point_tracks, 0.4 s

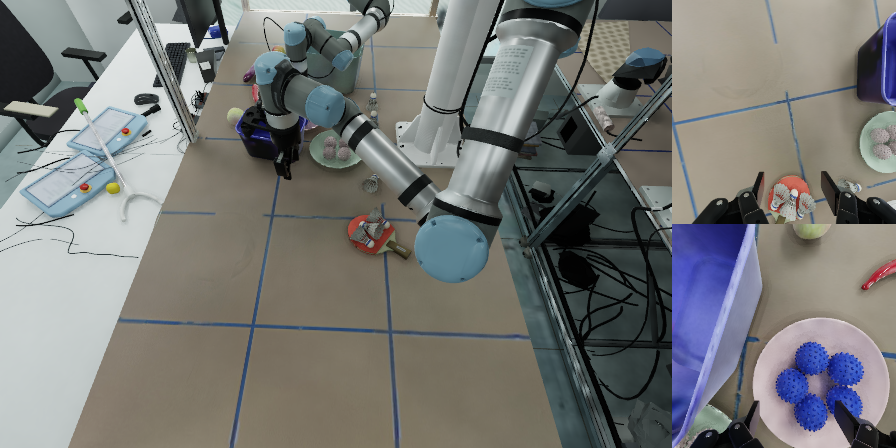R -149 -489 1436, -1 57 82, -9 -82 57, 88. L -124 -157 954, 1 52 86, 24 -83 50, 70. Camera 988, 1 -58 -82
0: (298.5, 81.6, 1.337)
1: (301.0, 115.8, 1.405)
2: (300.2, 99.9, 1.466)
10: (285.8, 136.2, 0.851)
11: (296.3, 156.1, 0.976)
12: (286.5, 180.1, 0.932)

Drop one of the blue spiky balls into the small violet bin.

0: (299.3, 89.9, 1.365)
1: (301.6, 121.7, 1.438)
2: (300.9, 108.3, 1.489)
10: (285.8, 136.2, 0.851)
11: (296.3, 156.0, 0.977)
12: (286.4, 180.2, 0.931)
